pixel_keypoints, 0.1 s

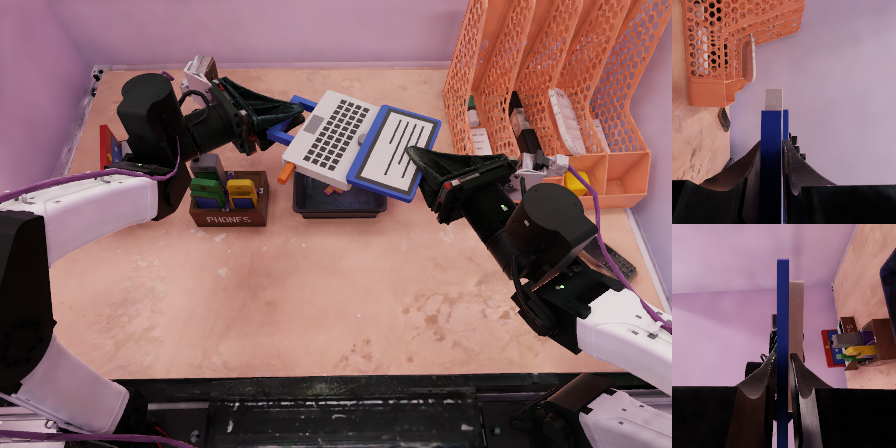R 112 -90 561, -40 -78 48, -1 53 85, 8. L -65 -163 613, 80 -48 35, 6 -53 -85, 14. Camera 701, 0 -48 -88

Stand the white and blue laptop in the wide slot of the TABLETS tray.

R652472464586376480587390469 L385367498463316493463330477
